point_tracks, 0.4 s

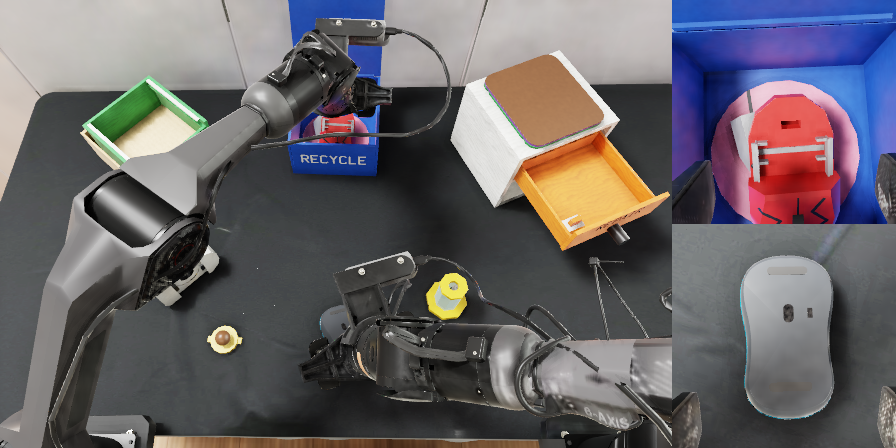R 28 155 625, -15 21 97, 94 -26 21, 78. L 0 -186 758, 6 -8 100, 100 5 -6, 70. Camera 718, -3 -44 -90
0: (380.7, 350.5, 0.509)
1: (321.1, 359.0, 0.615)
2: (393.6, 334.7, 0.635)
10: (329.6, 87.1, 0.638)
11: (365.1, 103.6, 0.755)
12: (306.5, 101.8, 0.760)

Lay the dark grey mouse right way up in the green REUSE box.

0: (380.8, 352.4, 0.514)
1: (322.2, 361.1, 0.620)
2: (394.3, 336.2, 0.640)
10: (329.8, 87.2, 0.638)
11: (365.1, 103.7, 0.755)
12: (306.4, 102.0, 0.760)
